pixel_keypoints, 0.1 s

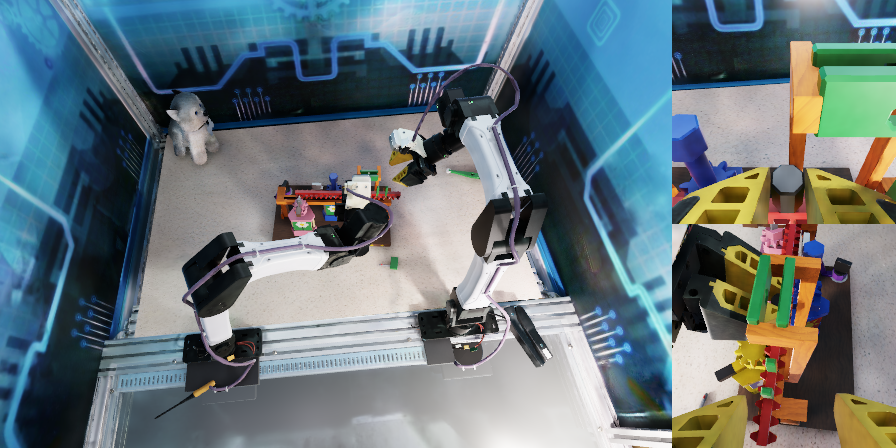R 145 -129 881, -73 37 57, -10 -89 44, 41. L 51 -87 918, 4 -74 67, 100 2 -4, 15. Camera 982, -2 -47 -89

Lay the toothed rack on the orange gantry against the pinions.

R603385500562438498557403502 L520503507524451506516451506
